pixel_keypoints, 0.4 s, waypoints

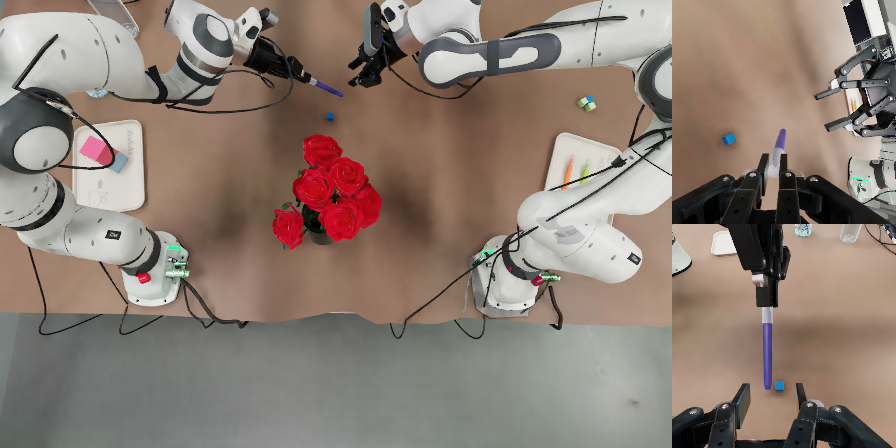R 47 -409 1008, -64 18 75, -1 -97 22, 50. L -86 -399 1003, 76 14 63, 61 19 -77, 15. Camera 1122, 0 -23 -97

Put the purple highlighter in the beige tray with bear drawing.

R549243500517296499517259501 L439252506479278513475279501
